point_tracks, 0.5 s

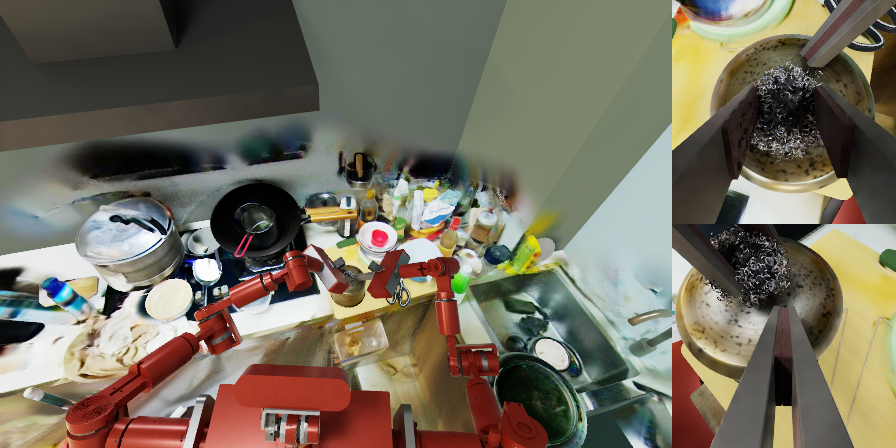R 84 182 1180, -63 20 75, 47 -67 57, 0. L 33 176 1171, 49 28 82, 54 64 -54, 31. Camera 1135, 0 -65 -76
0: (386.4, 273.9, 1.090)
1: (359.3, 279.4, 1.174)
2: (361.8, 274.9, 1.186)
10: (327.6, 269.7, 1.072)
11: (349.9, 281.3, 1.157)
12: (341.6, 270.4, 1.185)

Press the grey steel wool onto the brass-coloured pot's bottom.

10: (327.7, 270.6, 1.076)
11: (349.0, 281.0, 1.164)
12: (342.4, 272.4, 1.186)
